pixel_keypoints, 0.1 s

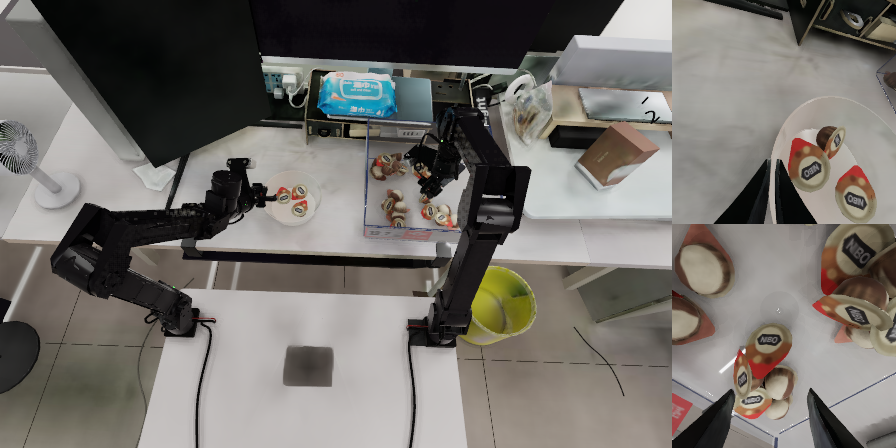R 269 -90 972, 3 51 86, 71 -62 35, 53. L -195 -91 980, 37 -36 86, 93 5 -37, 5. Camera 890, 2 -46 -89

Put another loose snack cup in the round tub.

R608402496586459497603432501 L401470500431450501425449498
